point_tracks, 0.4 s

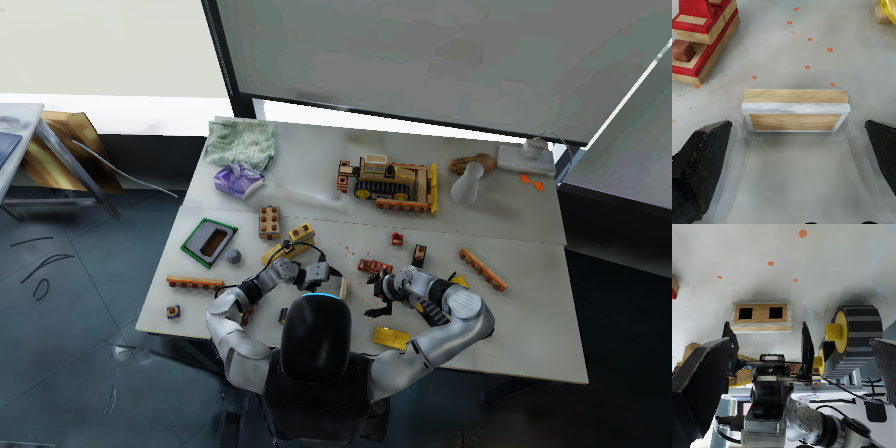R 83 195 1077, -55 37 75, -13 85 -52, 81. L 2 183 1150, 86 35 37, -12 85 -52, 82. Camera 1107, 0 -51 -86
0: (397.9, 286.4, 0.987)
1: (369.5, 280.5, 1.103)
2: (365.9, 316.7, 1.051)
10: (298.4, 276.3, 1.106)
11: (334.4, 306.6, 1.124)
12: (338.8, 272.8, 1.177)

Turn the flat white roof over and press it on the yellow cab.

0: (397.9, 286.3, 0.987)
1: (369.6, 280.2, 1.103)
2: (365.8, 316.8, 1.051)
10: (303.3, 278.4, 1.113)
11: (338.8, 308.5, 1.132)
12: (343.0, 274.8, 1.185)
